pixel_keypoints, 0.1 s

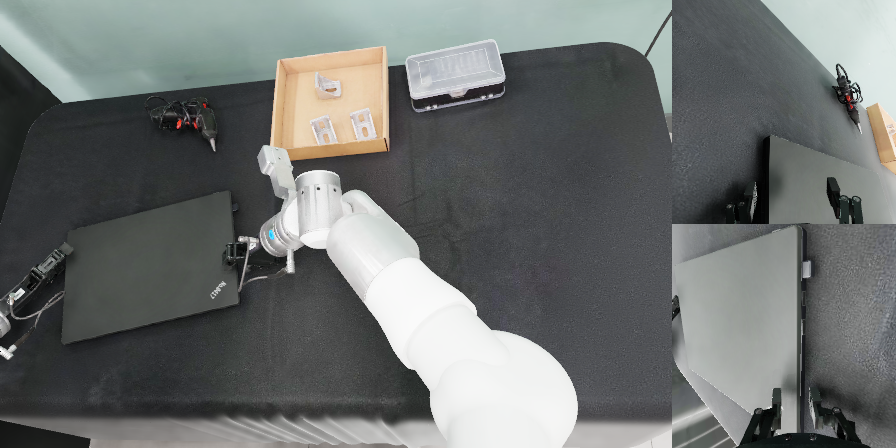R -155 63 968, -53 31 78, 84 13 52, 26. L -474 62 1031, 39 -60 70, 53 -47 -70, 69. Camera 873, -21 -43 -88

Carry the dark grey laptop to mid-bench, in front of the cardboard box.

R436527503388557501417562504 L174626501233535499222571503
